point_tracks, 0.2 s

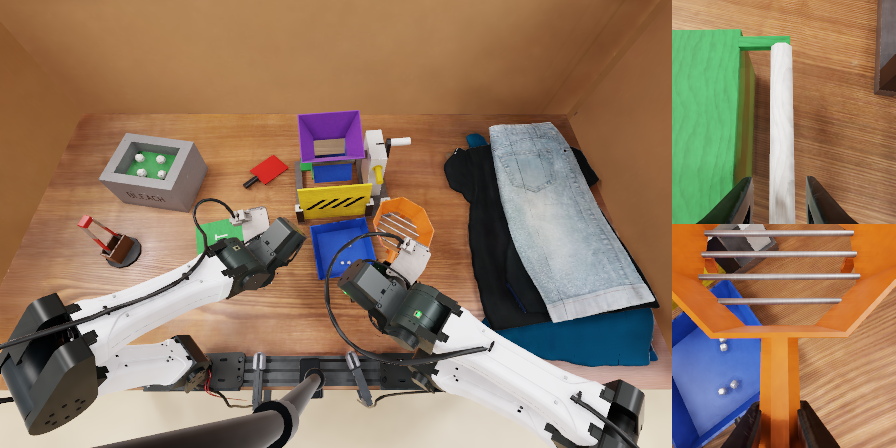R 107 93 694, 8 -29 95, 88 47 7, 16. L -167 49 759, -17 -18 97, 97 -22 13, 26. Camera 805, 0 -46 -89
0: (391.7, 297.1, 0.579)
1: (379.8, 264.6, 0.692)
2: (394.7, 272.6, 0.695)
10: (260.4, 260.6, 0.643)
11: (273.1, 243.3, 0.762)
12: (252.9, 247.9, 0.756)

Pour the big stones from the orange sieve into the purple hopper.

0: (388.9, 302.2, 0.616)
1: (388.4, 274.2, 0.730)
2: (396.6, 278.4, 0.728)
10: (260.3, 260.7, 0.643)
11: (273.1, 243.3, 0.762)
12: (252.6, 248.0, 0.756)
